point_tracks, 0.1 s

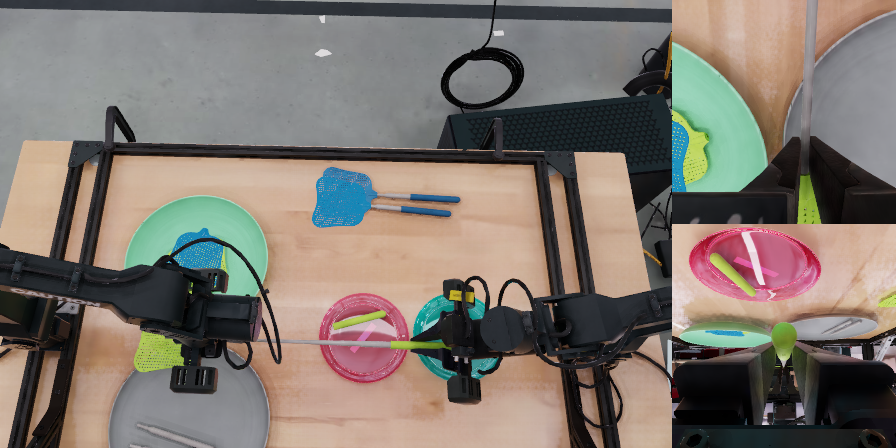R 128 189 896, -80 21 56, -3 92 -39, 12. L -194 179 900, 5 37 93, -4 93 -37, 5. Camera 1021, 1 -37 -93
0: (492.4, 337.9, 0.829)
1: (418.4, 335.1, 0.902)
2: (418.9, 355.9, 0.890)
10: (189.5, 322.2, 0.789)
11: (210.9, 346.6, 0.895)
12: (212.8, 330.6, 0.904)

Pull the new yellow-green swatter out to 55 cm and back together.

0: (467.1, 337.3, 0.830)
1: (394.2, 338.2, 0.898)
2: (394.4, 351.1, 0.890)
10: (215.9, 321.9, 0.785)
11: (236.1, 345.0, 0.892)
12: (237.5, 332.2, 0.900)
